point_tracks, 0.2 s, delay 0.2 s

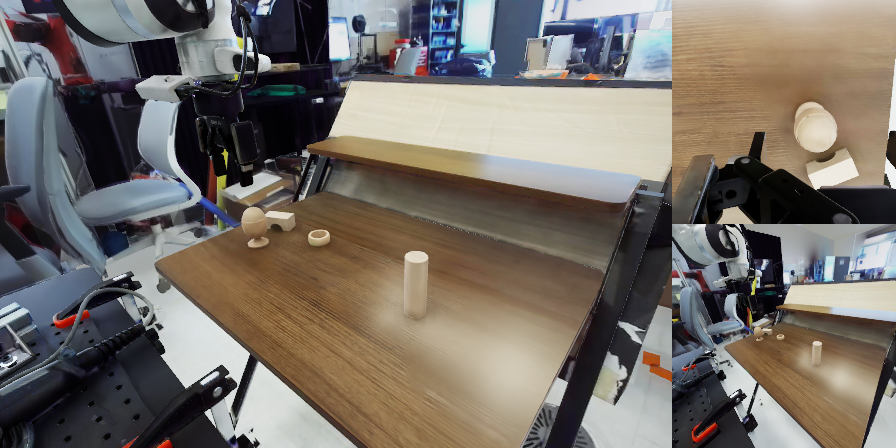R -179 -76 630, 6 91 42, -68 -27 68, 88. Camera 334, -7 -90 -43
0: (220.1, 109.4, 0.579)
1: (249.3, 187.0, 0.593)
2: (219.2, 175.2, 0.666)

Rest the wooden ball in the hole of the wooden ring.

0: (231.8, 116.8, 0.600)
1: (261.0, 191.3, 0.614)
2: (230.6, 179.6, 0.688)
